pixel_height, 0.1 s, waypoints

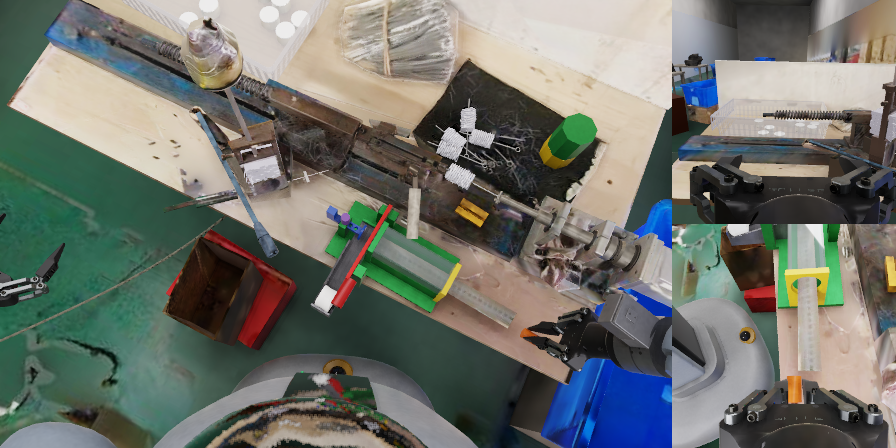R 317 935 71, -40 91 13, 50 10 86, 15. L -449 815 219, 42 24 88, 90 0 -43, 103. Camera 1044, 0 96 27, 100 0 0

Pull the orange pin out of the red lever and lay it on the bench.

R531342079500501500485
